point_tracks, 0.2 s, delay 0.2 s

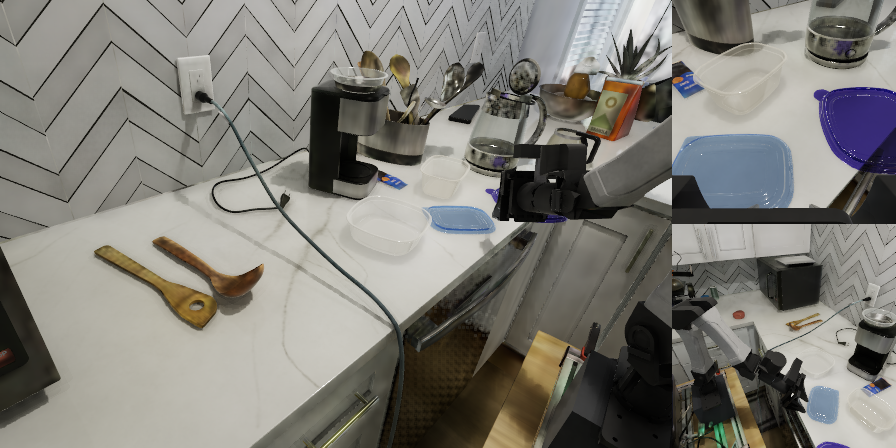R 370 -19 870, -9 -11 99, 100 2 9, 42. Camera 482, 7 -84 -54
0: (537.8, 220.9, 0.751)
1: (491.5, 215.0, 0.867)
2: (518.7, 215.7, 0.873)

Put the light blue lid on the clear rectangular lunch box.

0: (524.0, 210.5, 0.807)
1: (482.4, 202.8, 0.922)
2: (508.2, 203.6, 0.928)
